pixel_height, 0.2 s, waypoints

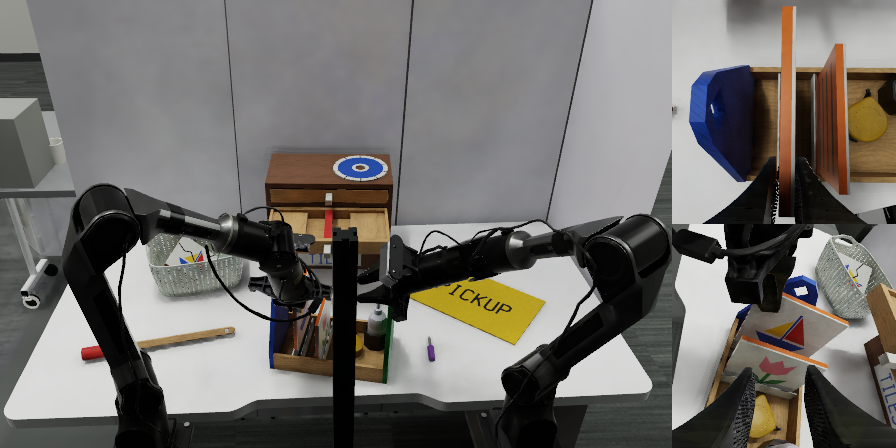R 48 668 840, -82 50 27, 4 -43 90, 29. L -72 719 858, 9 89 44, 98 0 -18, 8. Camera 870, 0 54 84, 100 0 0

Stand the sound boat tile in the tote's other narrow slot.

R363289202500500500501 L297307142499499499492
